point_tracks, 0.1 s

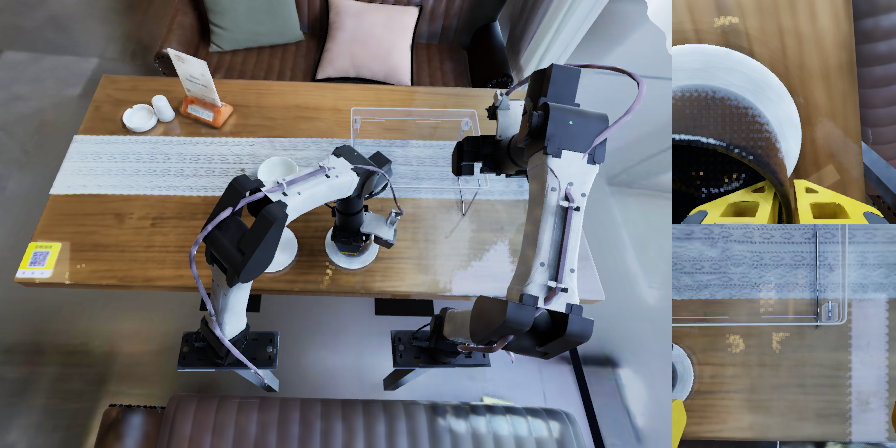R 281 -110 704, -1 0 100, 100 1 1, 94. L 35 50 869, 6 65 75, -18 75 -64, 6. Camera 873, 2 -47 -88
0: (522.0, 151.4, 0.584)
1: (458.5, 163.5, 0.703)
2: (520.4, 164.2, 0.705)
10: (349.7, 210.2, 0.779)
11: (350.4, 250.8, 0.861)
12: (352.2, 241.9, 0.878)

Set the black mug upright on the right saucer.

0: (522.1, 151.4, 0.584)
1: (458.5, 163.4, 0.703)
2: (520.5, 164.1, 0.704)
10: (349.6, 210.2, 0.779)
11: (349.2, 256.6, 0.851)
12: (353.2, 236.6, 0.888)
